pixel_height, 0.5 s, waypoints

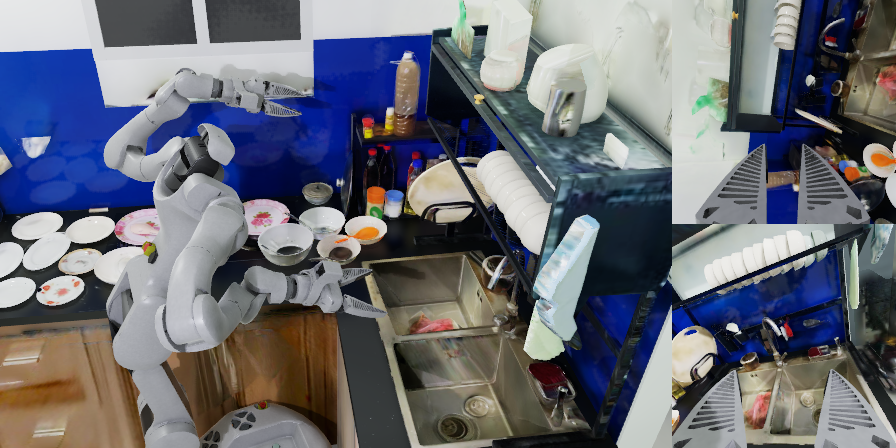R 101 1074 1255, 87 36 35, 25 29 -92, 119. L -113 784 1791, 92 30 26, -25 95 -20, 46. Camera 1468, 0 56 83, 100 0 0

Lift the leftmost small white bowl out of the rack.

R375293394500500500499 L338113669468537451496
